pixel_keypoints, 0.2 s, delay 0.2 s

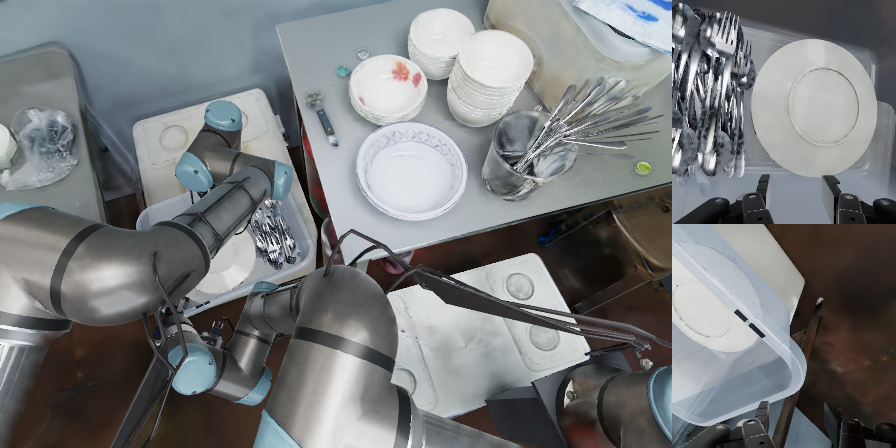R -387 207 972, -49 -11 86, -35 93 -8, 50. L -298 -57 1136, -22 54 81, -84 32 -44, 46. Camera 756, 0 -39 -92

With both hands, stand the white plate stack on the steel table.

R339662500336616500325656500 L386454554371499545391489546
